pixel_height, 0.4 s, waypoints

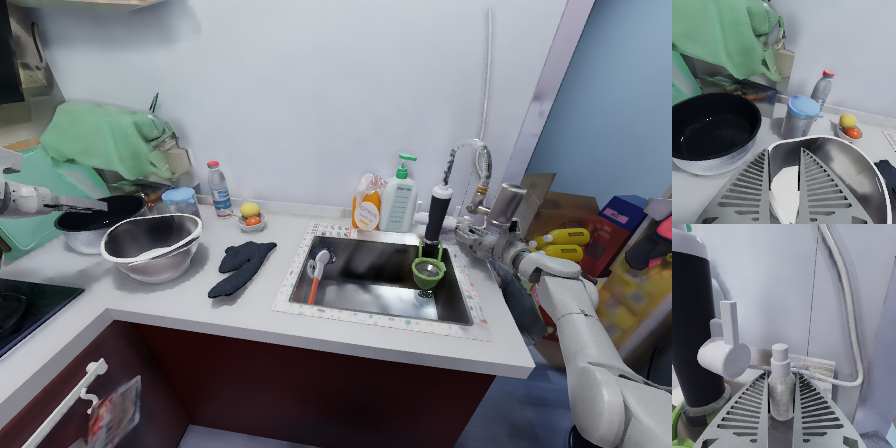R 430 503 761, -20 24 95, 98 -1 21, 33. L -611 338 601, 16 57 81, 98 -18 -7, 38. Base. Camera 554, 1 54 84, 100 -1 0

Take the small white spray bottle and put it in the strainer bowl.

R466231056502500501486 L100203229503505503502
